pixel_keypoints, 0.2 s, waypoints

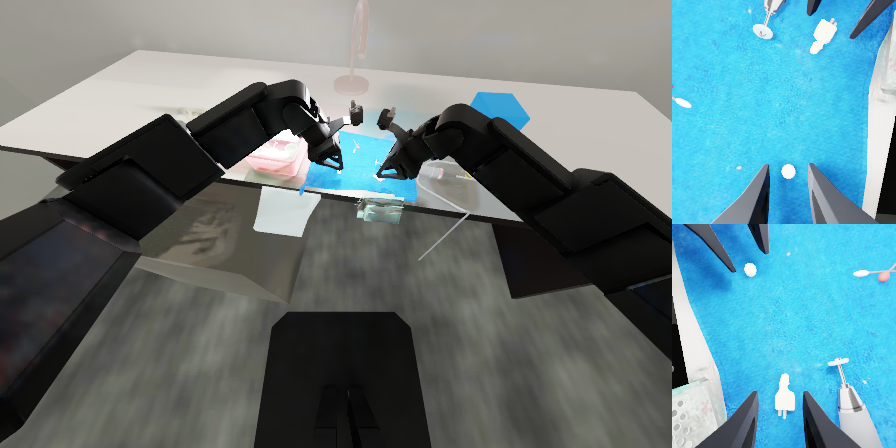R 118 -135 472, -52 19 83, 45 -77 46, 28. L 7 -157 483, 50 39 77, 9 86 -50, 24. Base. Camera 376, 0 -50 -86

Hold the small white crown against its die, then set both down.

R590381499542431495550409503 L475353498504419494502399502 B500500500
